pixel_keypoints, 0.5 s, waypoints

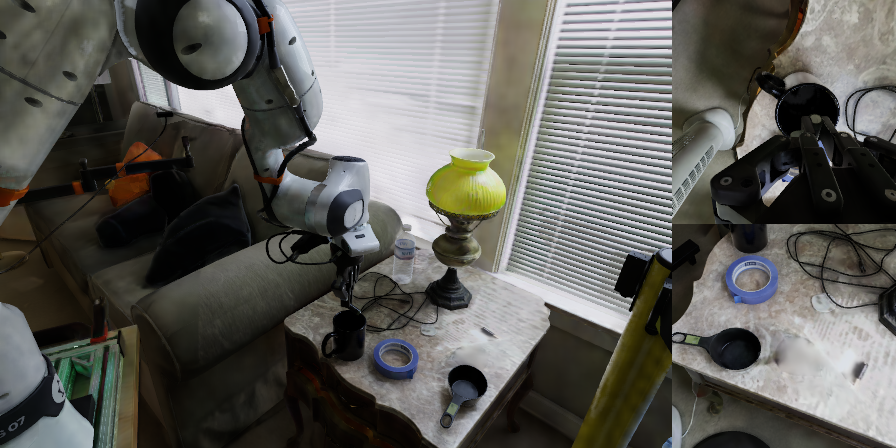R 25 180 894, 0 90 44, 38 -41 83, 14. Camera 717, 0 -89 -45

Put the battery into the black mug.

R511566522509633527512626514
